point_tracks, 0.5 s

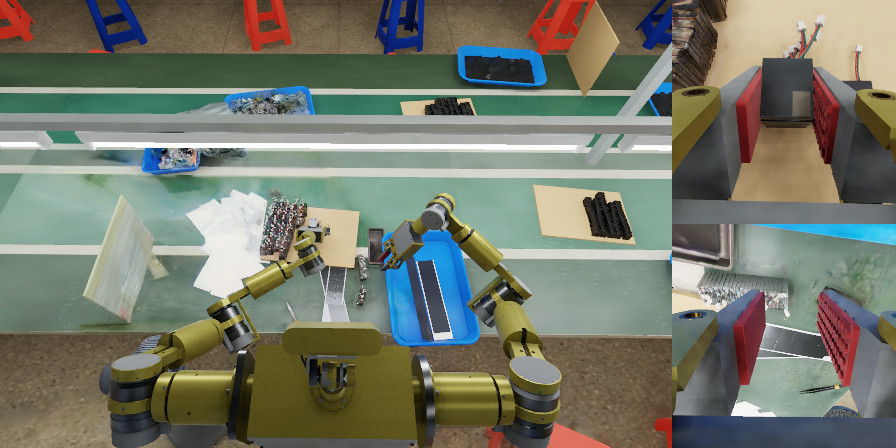R 163 135 1396, -41 55 73, 16 83 -54, 30. L -78 17 1580, 6 -12 99, 100 7 -5, 23. Camera 1369, 0 -54 -84
0: (401.6, 245.2, 1.309)
1: (381.7, 256.8, 1.409)
2: (385.0, 269.6, 1.383)
10: (312.2, 233.0, 1.461)
11: (321.4, 228.9, 1.579)
12: (310.4, 228.0, 1.581)

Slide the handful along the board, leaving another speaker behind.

0: (401.7, 245.3, 1.309)
1: (381.7, 256.9, 1.409)
2: (385.0, 269.6, 1.383)
10: (312.3, 232.9, 1.460)
11: (322.8, 228.9, 1.578)
12: (309.1, 227.9, 1.580)
